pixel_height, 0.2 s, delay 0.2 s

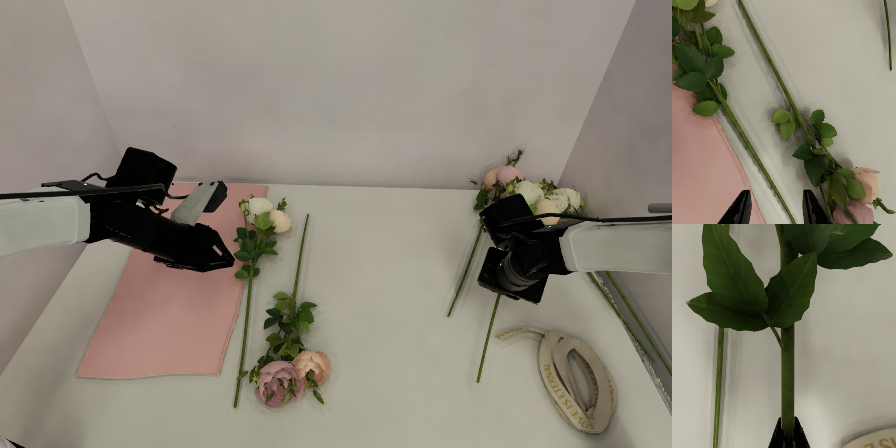R 318 617 535, 16 84 51, 91 8 -42, 4. L -184 535 509, 56 76 34, 80 -38 -47, 32. Camera 691, 1 66 75, 100 -1 0

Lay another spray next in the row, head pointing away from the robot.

R504266110509501501496 L221260156500500500501
